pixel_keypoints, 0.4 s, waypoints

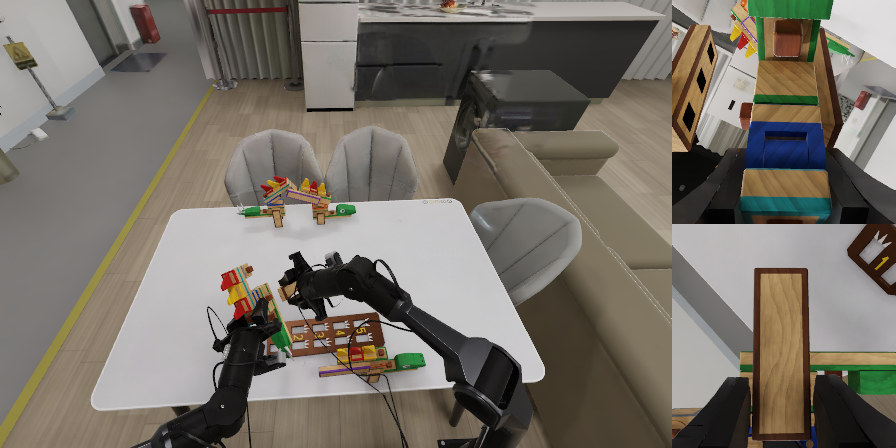R -107 153 700, -66 27 70, 39 92 1, 31. L -184 186 679, -3 -56 83, -90 38 22, 31. Camera 907, 0 -69 -72

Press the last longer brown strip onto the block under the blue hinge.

R479591513446596511449608510 L407697500415626495422621505
